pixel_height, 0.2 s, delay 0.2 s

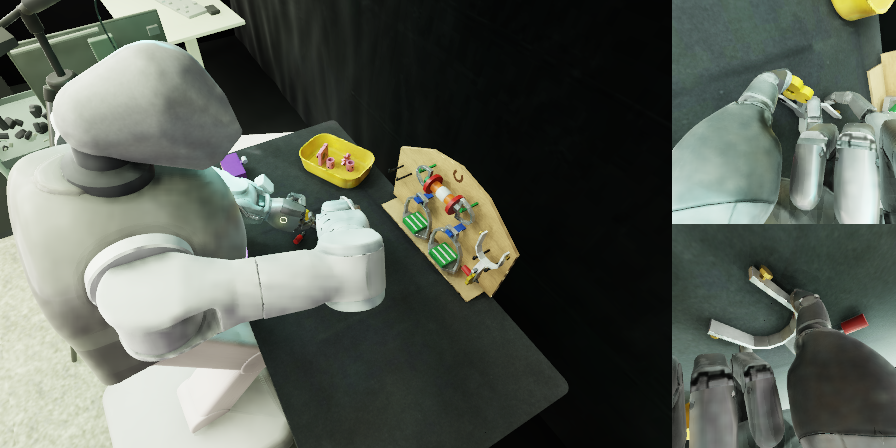R 2 909 696, -1 100 -1, -44 -1 -90, 70, tips -59 -57 202, -58 -142 201, -27 -79 96, -7 -82 91, 12 -87 82. L -99 853 743, 37 49 79, 90 1 -43, 30, tips -51 75 195, -51 116 195, -26 79 97, -7 82 92, 11 86 82. Camera 926, 0 78 63, 100 0 0

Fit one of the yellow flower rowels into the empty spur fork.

R338235017500500500457t500500500i500500500 L304213068500500500470i500500500m500500500l500500500
